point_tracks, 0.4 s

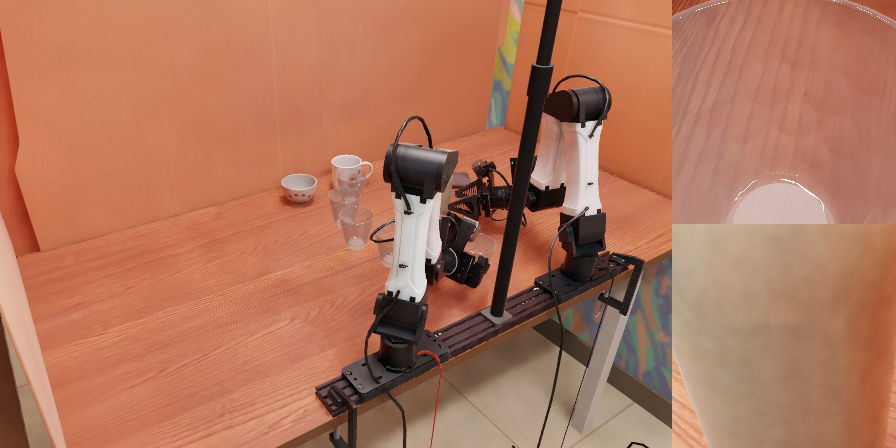R 312 -62 1470, -92 4 39, 34 -41 85, 91. L 288 78 1263, 64 1 77, 72 36 -60, 91. Camera 782, 0 -85 -52
0: (505.9, 197.2, 1.424)
1: (454.0, 208.2, 1.424)
2: (460.8, 192.0, 1.517)
10: (439.3, 261.7, 1.170)
11: (488.5, 269.7, 1.229)
12: (445.6, 249.8, 1.296)

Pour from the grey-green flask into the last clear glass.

0: (523.2, 189.2, 1.402)
1: (471.0, 201.8, 1.399)
2: (475.4, 182.7, 1.491)
10: (432.0, 258.8, 1.144)
11: (483.0, 268.4, 1.202)
12: (439.9, 247.8, 1.270)
